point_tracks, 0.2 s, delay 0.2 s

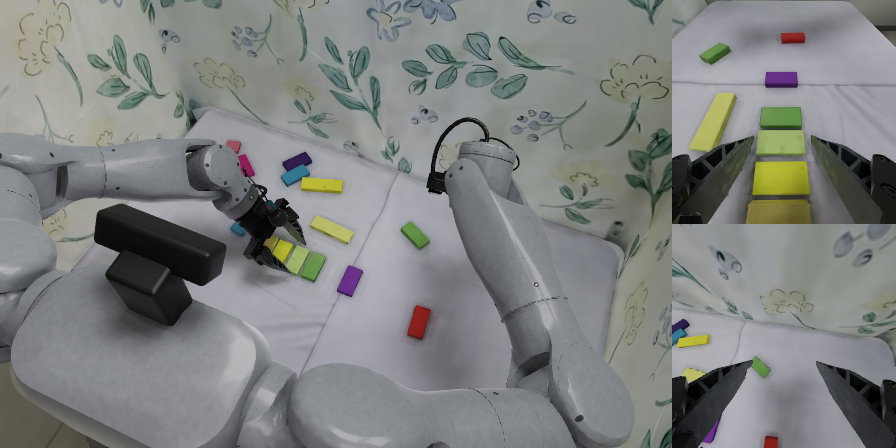R 234 -55 1041, 15 3 99, 96 21 -15, 78. L -87 64 1162, 58 64 50, -40 77 -50, 69. Camera 1032, 0 -55 -84
0: (471.1, 187.5, 0.922)
1: (438.6, 187.8, 1.048)
2: (493.0, 199.1, 1.034)
10: (253.7, 217.9, 1.101)
11: (282.9, 273.9, 1.139)
12: (302.2, 238.7, 1.184)

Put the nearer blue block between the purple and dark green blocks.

10: (229.1, 186.8, 1.097)
11: (253.7, 247.2, 1.136)
12: (278.9, 210.7, 1.183)
